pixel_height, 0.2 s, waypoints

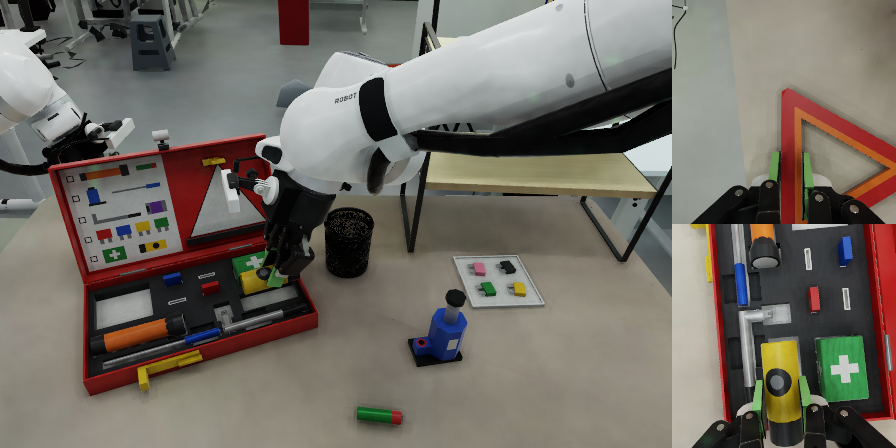R -84 510 529, -37 91 -15, -38 0 92, 34. L -424 566 796, 47 88 -6, -11 0 -99, 18. Camera 582, 2 61 79, 100 -3 0

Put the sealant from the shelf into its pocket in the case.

R270272072499500502466 L123199016500500500483
